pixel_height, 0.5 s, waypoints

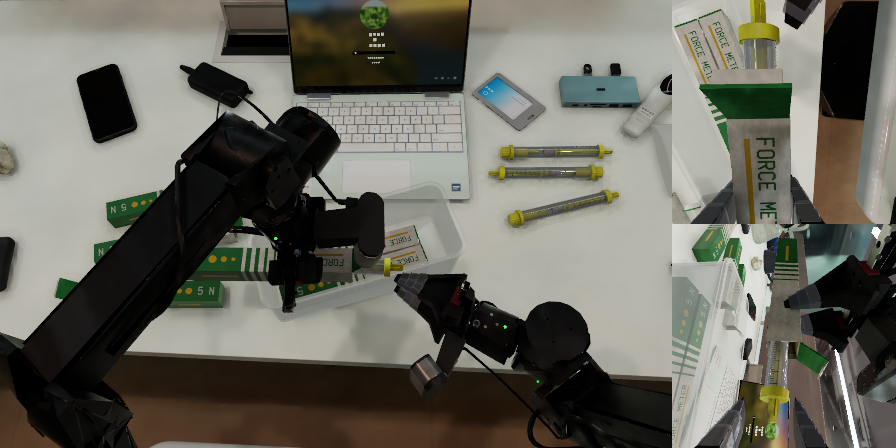R 35 688 260, -86 2 51, -2 -100 1, 32. L -78 670 288, 17 99 -2, -4 -1 -100, 32. Camera 850, -6 89 45, 100 7 0

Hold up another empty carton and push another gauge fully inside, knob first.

R404269167500499500498 L311262180500500500495
